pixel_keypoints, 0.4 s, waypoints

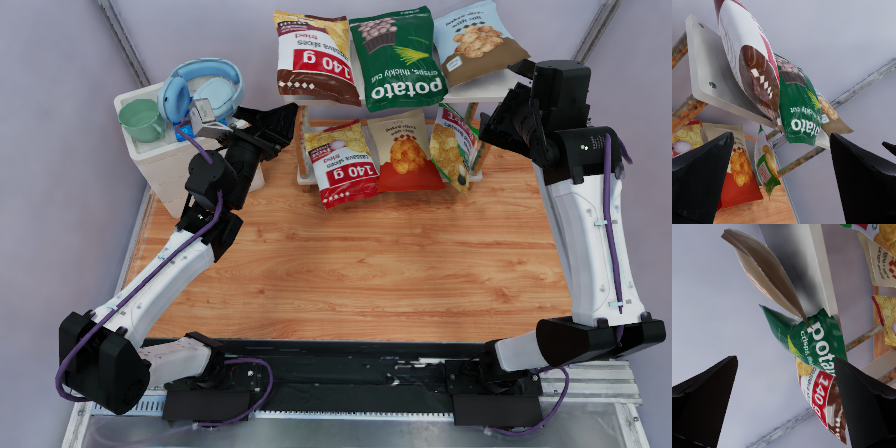R 291 -230 717, 15 -52 84, -33 77 54, 82. L -103 -200 744, 26 -93 26, 52 -8 -85, 82. Camera 953, -2 -51 -86

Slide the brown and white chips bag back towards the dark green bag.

R678334499680260499648347501 L422435501454333506429362510
